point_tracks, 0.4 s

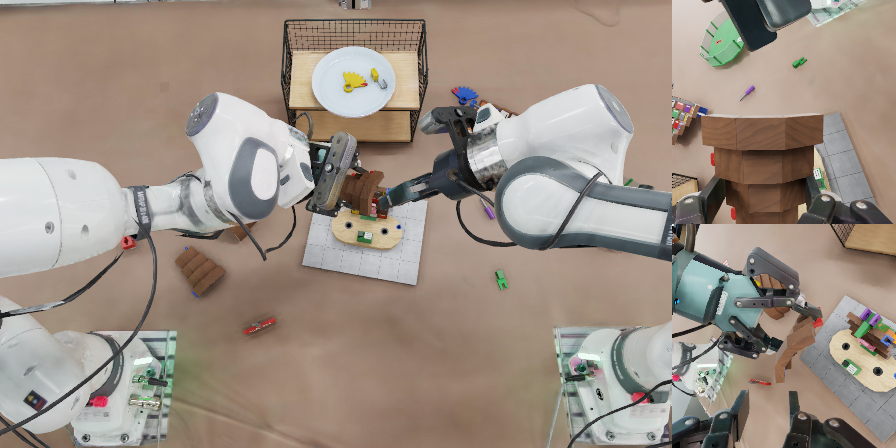R 98 -39 789, -61 26 75, 72 -22 66, 34. L 38 -65 892, 65 24 73, -33 94 -1, 62. Camera 1065, -3 -32 -95
0: (451.3, 177.0, 0.699)
1: (383.9, 204.1, 0.771)
2: (404.4, 198.0, 0.807)
10: (312.6, 169.5, 0.805)
11: (348.6, 210.4, 0.891)
12: (363.0, 169.5, 0.892)

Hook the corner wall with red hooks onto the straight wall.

0: (431.2, 181.8, 0.728)
1: (368.8, 208.0, 0.802)
2: (389.5, 201.7, 0.837)
10: (312.6, 169.5, 0.805)
11: (352.1, 200.4, 0.891)
12: (359.5, 179.4, 0.892)
